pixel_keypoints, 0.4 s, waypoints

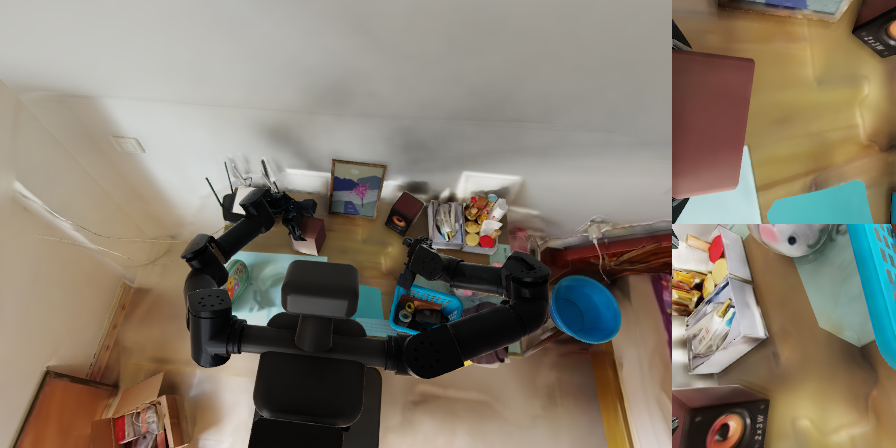R 315 85 1349, 34 -4 94, -85 -44 29, 106. L -108 22 1475, 50 51 70, -23 86 -46, 91. Camera 1446, 2 -46 -89

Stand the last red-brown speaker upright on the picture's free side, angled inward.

R584541500607549499572523501 L453478479468519483475488477
